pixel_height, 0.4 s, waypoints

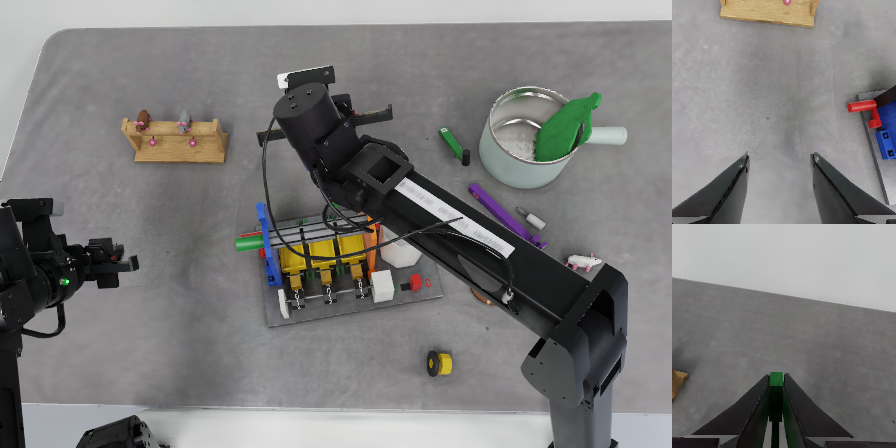R -42 609 461, -14 48 86, 98 -2 17, 7. L -325 652 259, 10 80 59, 99 -12 0, 33. Camera 866, -3 91 41, 100 3 0

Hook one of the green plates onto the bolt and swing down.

R317111240488500500493 L104253214500500500501
